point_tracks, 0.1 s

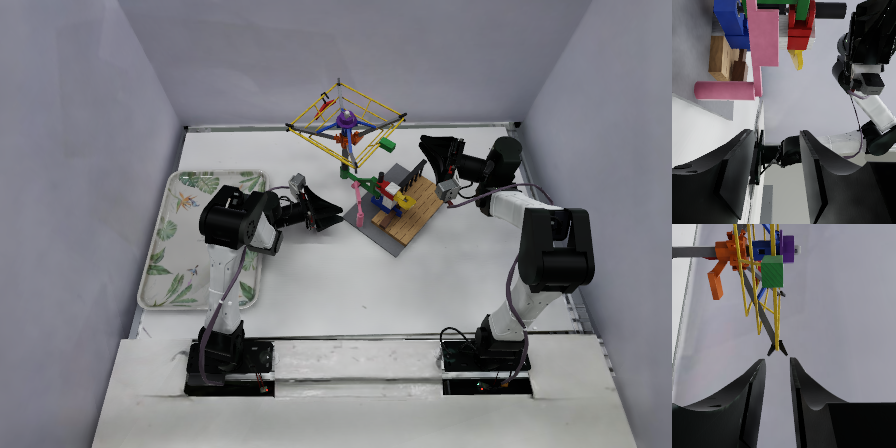R 216 -193 917, -94 -28 17, 0 -49 -87, 20. L 3 -31 1023, 95 -28 16, -1 -53 -85, 38. Camera 959, 0 -50 -87
0: (473.4, 157.5, 0.897)
1: (422.5, 150.5, 0.934)
2: (425.8, 139.3, 0.899)
10: (294.7, 225.2, 1.004)
11: (337.0, 206.8, 0.999)
12: (337.1, 218.6, 1.048)

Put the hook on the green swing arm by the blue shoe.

0: (473.4, 157.5, 0.897)
1: (422.4, 150.6, 0.935)
2: (425.8, 139.3, 0.899)
10: (293.6, 223.8, 0.992)
11: (336.4, 205.3, 0.982)
12: (337.0, 217.0, 1.033)
